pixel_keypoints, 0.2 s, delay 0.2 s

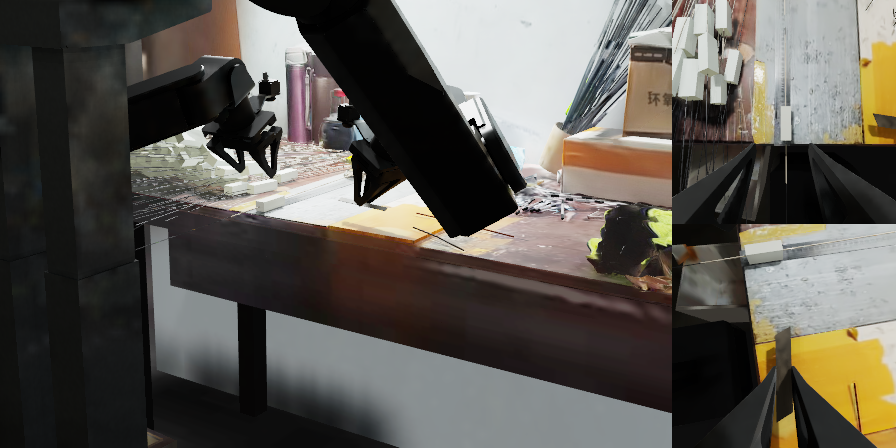R 43 -41 1433, -37 73 57, 69 -20 70, 16. L -126 -89 1503, 25 74 62, 83 16 -53, 59. Camera 384, 1 -97 -26

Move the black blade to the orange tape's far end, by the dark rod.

R578369514547461524559458514 L396322500441420499400411501
